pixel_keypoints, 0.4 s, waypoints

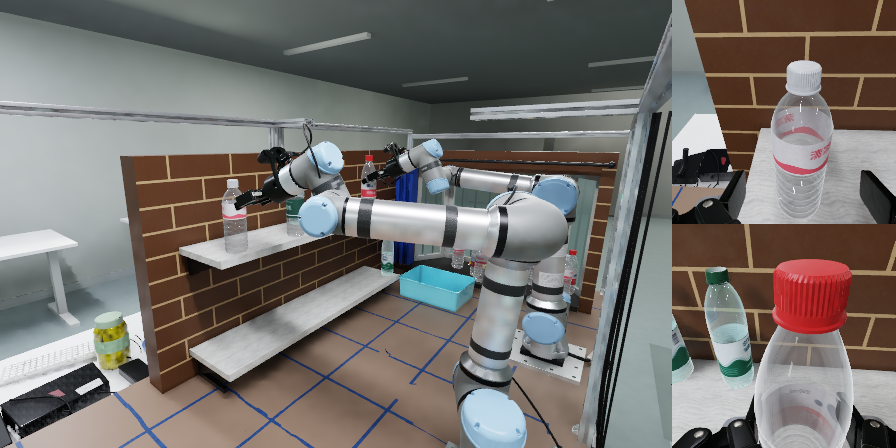R 131 -181 1469, -76 31 57, 54 -18 82, 61. L -240 -53 967, -73 29 61, 59 -17 79, 88. Camera 774, 0 -97 -22

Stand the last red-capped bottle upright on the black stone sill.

R568407474540425486544424465 L441449499
